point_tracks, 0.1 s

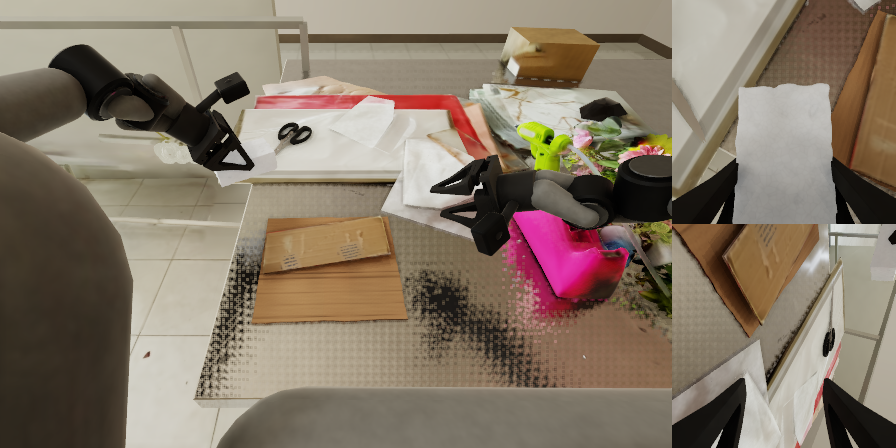R 175 -38 544, -75 7 66, -47 -76 -45, 48. L -168 -121 599, 57 31 76, 47 64 -61, 49. Base. Camera 482, 0 -69 -72
0: (525.1, 191.4, 0.465)
1: (449.2, 216.9, 0.560)
2: (436.0, 184.3, 0.529)
10: (181.5, 120.6, 0.508)
11: (248.8, 167.4, 0.578)
12: (237.4, 147.5, 0.620)
base: (0.000, 0.000, 0.000)

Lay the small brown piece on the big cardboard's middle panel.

0: (565.3, 184.7, 0.436)
1: (479.3, 215.4, 0.531)
2: (465.5, 179.7, 0.501)
10: (181.7, 120.6, 0.508)
11: (248.4, 166.6, 0.580)
12: (237.9, 148.2, 0.619)
